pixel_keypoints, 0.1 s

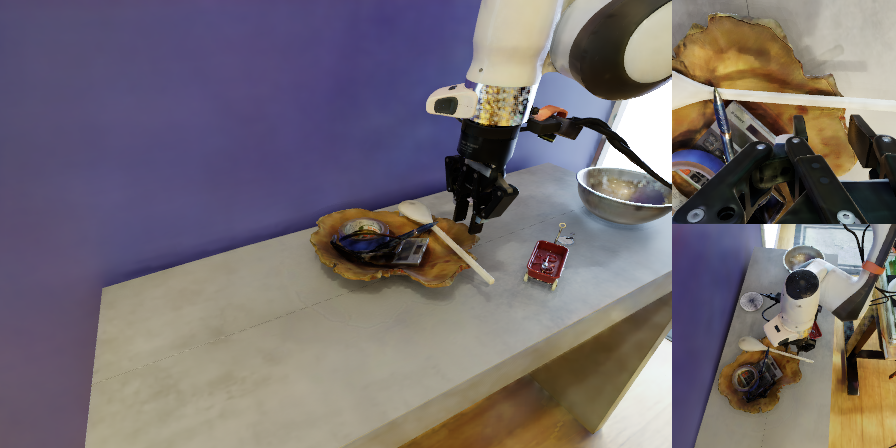R 213 -5 576, 0 83 55, 34 52 -79, 36. Camera 436, -2 -84 -54

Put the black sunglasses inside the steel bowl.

R608402527591491525606519514
